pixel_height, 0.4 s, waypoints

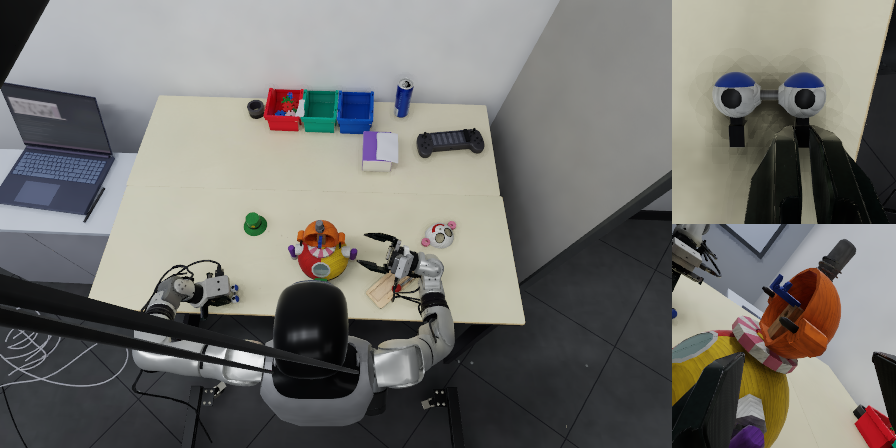R 52 880 395, -96 -20 20, 28 -63 72, 64. L -320 1042 317, 48 87 11, 19 1 -98, 7. Camera 1058, -2 88 47, 100 2 0

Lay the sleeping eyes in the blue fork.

R365249178500500500501 L223296051500500499493
